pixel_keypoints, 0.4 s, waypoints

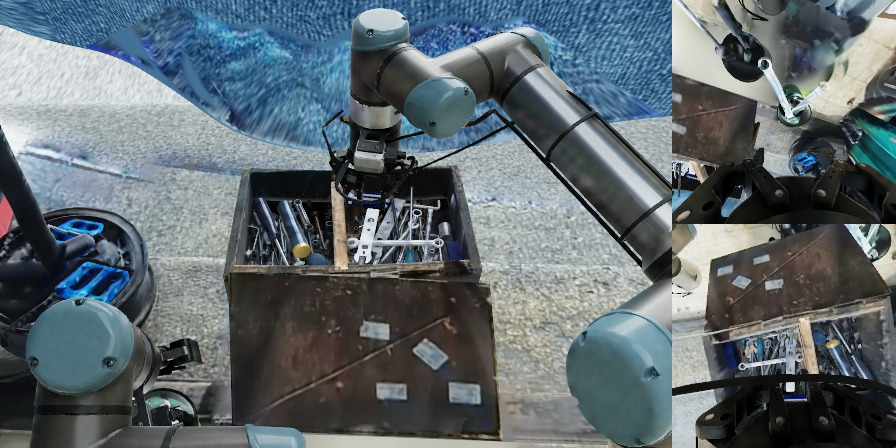R 59 -39 1037, 0 69 73, -98 -13 13, 33. L -241 186 784, -13 30 95, -95 23 -20, 88. Camera 1097, 0 -69 -73

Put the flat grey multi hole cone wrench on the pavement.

R545452543546531543516520537
